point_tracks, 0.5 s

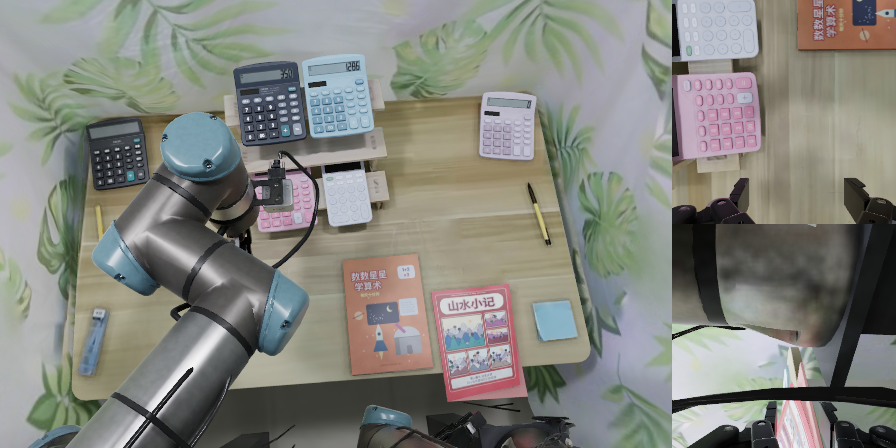R 246 351 829, 83 -49 28, -7 39 92, 38. L -150 16 774, -3 32 95, 7 94 -32, 79. Camera 922, 0 -31 -95
0: (421.4, 462.9, 0.796)
1: (479.3, 420.4, 0.803)
2: (468.1, 420.6, 0.856)
10: (233.1, 208.3, 0.661)
11: (246.7, 262.4, 0.758)
12: (246.0, 206.2, 0.790)

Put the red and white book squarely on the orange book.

0: (432.5, 473.6, 0.814)
1: (479.8, 421.6, 0.814)
2: (470.7, 418.7, 0.868)
10: (233.1, 208.2, 0.660)
11: (246.7, 262.4, 0.758)
12: (246.0, 205.9, 0.790)
